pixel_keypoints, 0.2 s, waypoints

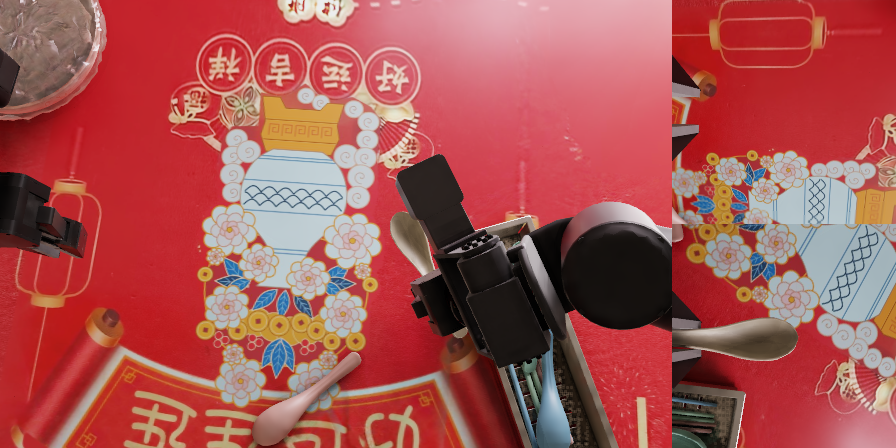R 108 67 774, -11 4 99, 90 -42 12, 16. L -272 18 714, 25 30 92, 96 0 -26, 21. Camera 851, 0 -29 -96

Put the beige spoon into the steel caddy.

R688668484640653488657644485 L146468500249527499209526501
